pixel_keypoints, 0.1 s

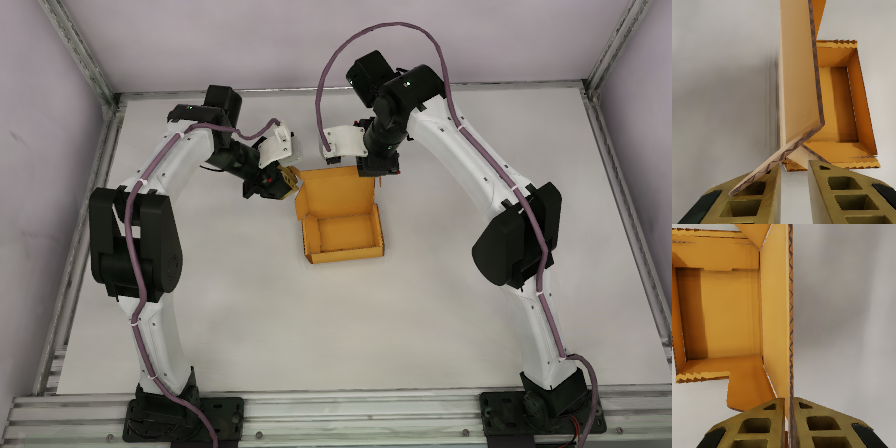R 51 -104 934, -25 34 91, -10 -94 32, 1. L -83 -74 965, 74 33 59, 10 82 -57, 11. Camera 943, -3 -48 -87

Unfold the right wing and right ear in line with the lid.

R550366500528420501527409499 L402402500456448502456433499
